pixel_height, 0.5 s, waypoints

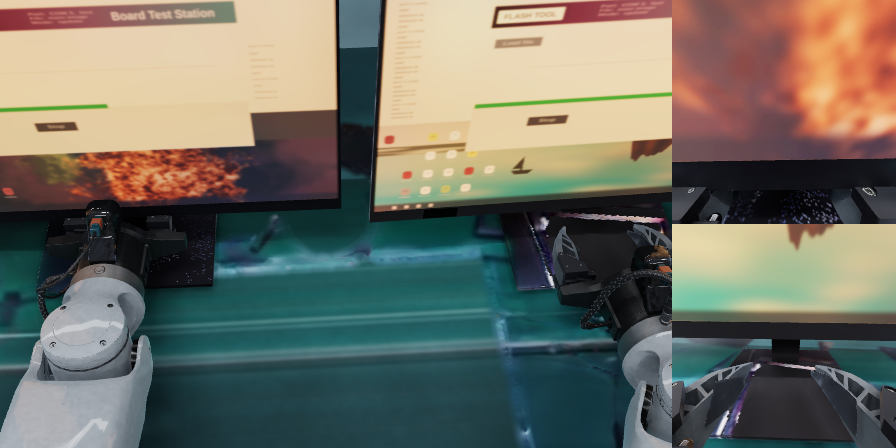R 302 760 549, -9 21 97, 100 0 9, 79. L -246 759 615, -5 20 98, 100 1 5, 54. Camera 803, 0 80 60, 100 0 0

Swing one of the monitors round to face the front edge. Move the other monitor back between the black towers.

R587190044500501499499 L130198036499499498525
